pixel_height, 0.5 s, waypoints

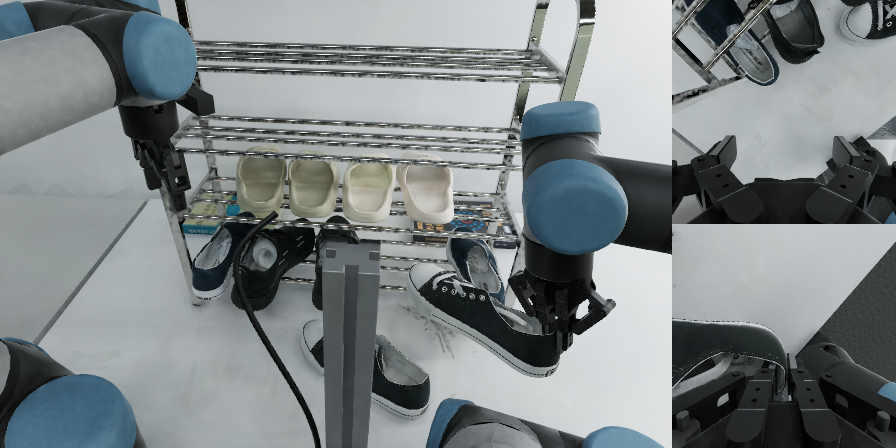R 293 455 400, 19 97 -18, 60 -26 -75, 7. L -265 357 597, -3 100 -2, 66 1 -75, 85. Camera 693, 0 57 82, 100 0 0

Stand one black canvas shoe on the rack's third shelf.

R567206428504518509493 L166196335
